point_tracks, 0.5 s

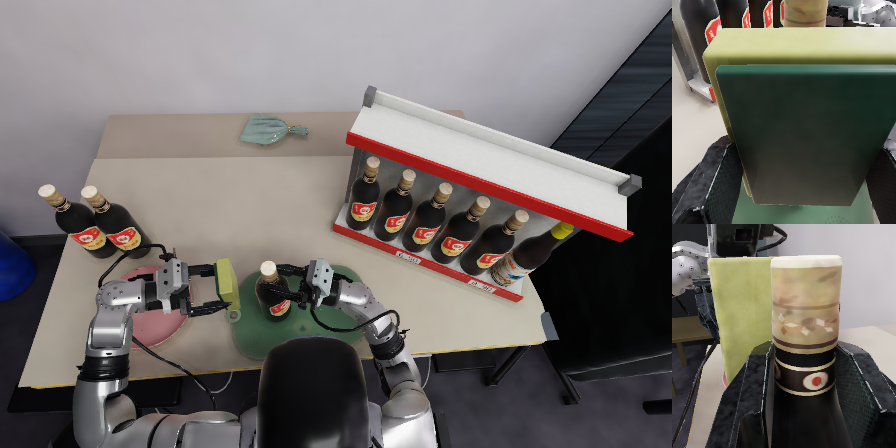R -125 98 676, -95 -27 -14, 16 -85 51, 28. L -200 114 667, 93 -6 37, 25 85 -47, 57. Camera 855, 8 -49 -87
0: (330.7, 292.6, 0.692)
1: (265.0, 289.2, 0.664)
2: (271.7, 265.1, 0.688)
10: (152.6, 295.6, 0.623)
11: (228.2, 306.6, 0.650)
12: (223.7, 267.6, 0.685)

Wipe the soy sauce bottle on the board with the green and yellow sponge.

0: (331.0, 292.5, 0.696)
1: (267.6, 282.1, 0.675)
2: (270.3, 272.2, 0.685)
10: (163.8, 294.0, 0.630)
11: (237.0, 292.7, 0.659)
12: (234.7, 274.5, 0.675)
